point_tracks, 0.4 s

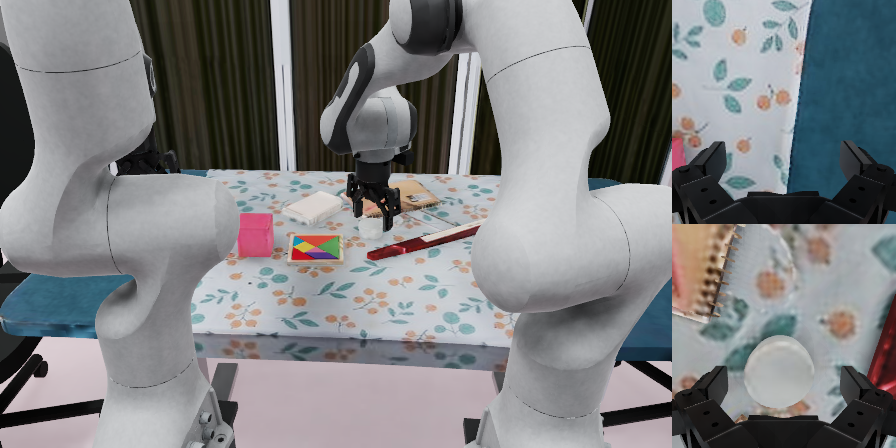R 82 -7 1277, 1 89 46, 66 34 -67, 85. L -368 -46 1096, 1 88 48, -100 1 0, 85. Camera 643, -1 -88 -48
0: (373.3, 171.3, 1.221)
1: (356.5, 213.3, 1.312)
2: (389.3, 228.9, 1.242)
10: (134.4, 141.1, 1.039)
11: (118.3, 200.2, 1.096)
12: (172.6, 199.8, 1.096)

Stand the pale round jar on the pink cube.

0: (373.5, 177.9, 1.229)
1: (356.1, 218.2, 1.321)
2: (388.7, 235.0, 1.252)
